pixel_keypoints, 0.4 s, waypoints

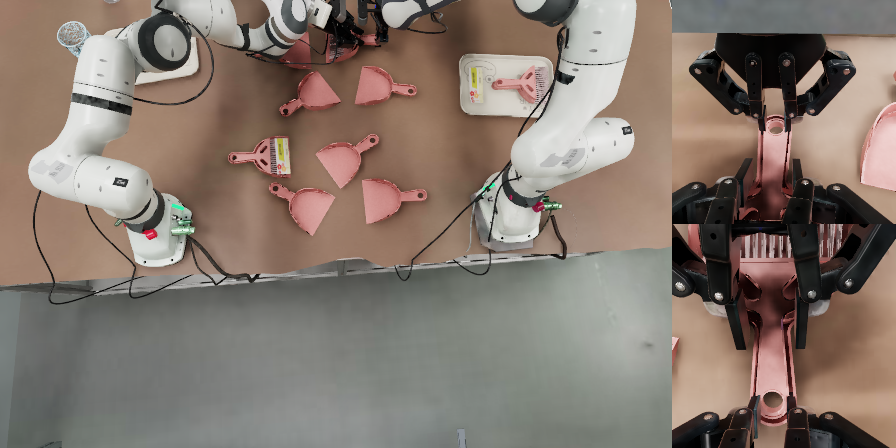R 141 -615 1306, -9 22 97, -2 -98 22, 24. L 78 -617 1289, 78 12 61, 3 98 -22, 38. Camera 1161, -1 -22 -98

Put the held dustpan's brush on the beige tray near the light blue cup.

R550187500542230502542223498 L496199501525235501523209502
